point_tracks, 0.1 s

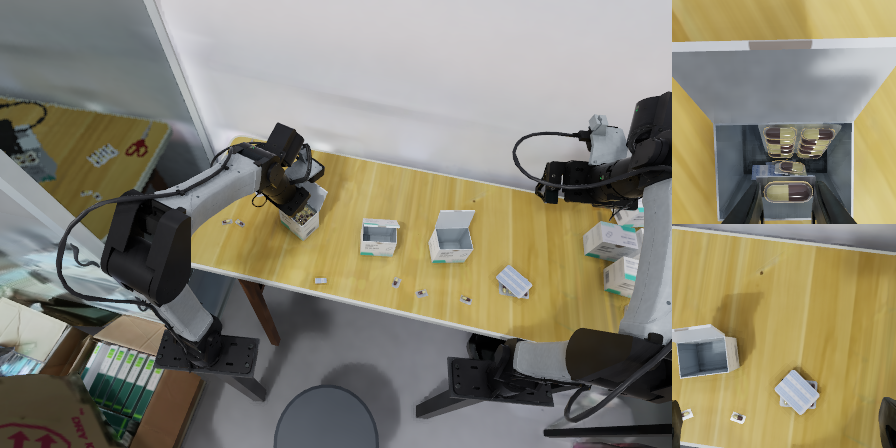R 413 -58 685, 0 5 100, 100 9 0, 98. L -93 -47 900, 22 24 95, 74 59 -32, 25. Camera 862, 2 -51 -86
0: (618.1, 180.5, 0.565)
1: (535.3, 188.4, 0.685)
2: (601.5, 194.4, 0.685)
10: (277.8, 186.5, 0.787)
11: (303.2, 209.3, 0.893)
12: (289.4, 198.2, 0.907)

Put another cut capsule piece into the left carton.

10: (278.4, 184.2, 0.782)
11: (304.1, 206.4, 0.889)
12: (290.9, 195.6, 0.903)
